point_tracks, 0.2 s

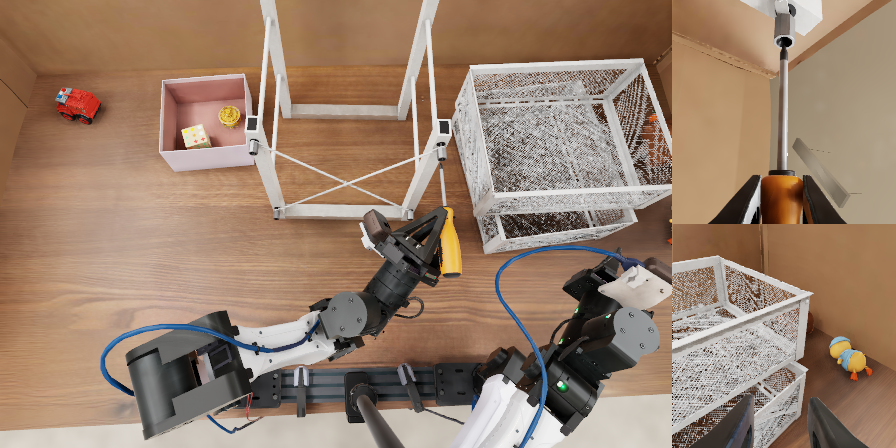R 446 58 657, 63 -65 43, 77 60 -21, 28. L 150 -8 598, 58 -80 -12, -58 -30 -76, 21. Camera 893, 0 -34 -94
0: (595.2, 319.3, 0.606)
1: (609.4, 251.9, 0.662)
2: (637.5, 270.9, 0.652)
10: (391.4, 285.3, 0.613)
11: (436.4, 213.8, 0.583)
12: (447.5, 222.8, 0.613)

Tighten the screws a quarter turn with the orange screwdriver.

0: (595.3, 319.3, 0.606)
1: (609.4, 251.9, 0.662)
2: (637.5, 270.9, 0.652)
10: (391.0, 283.4, 0.613)
11: (439.1, 214.5, 0.592)
12: (444.5, 219.0, 0.607)
